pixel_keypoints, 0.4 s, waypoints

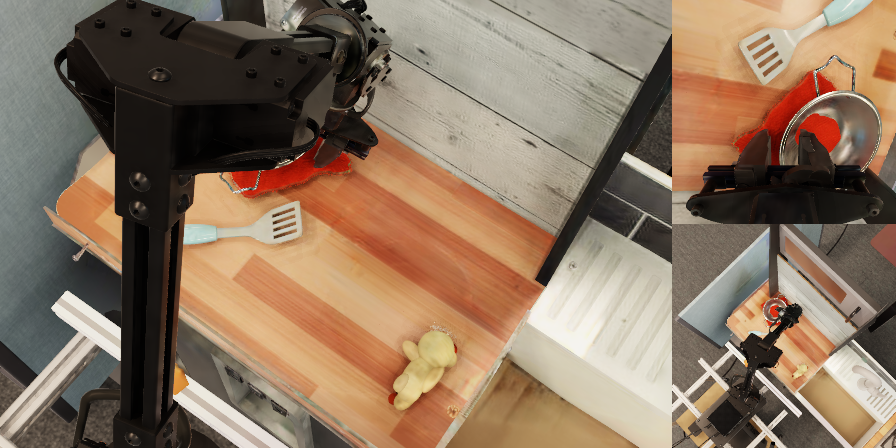R -23 -71 740, -26 34 90, -88 -46 -8, 25. Camera 660, 0 -45 -89

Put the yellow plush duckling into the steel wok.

R516264472504390477453351476
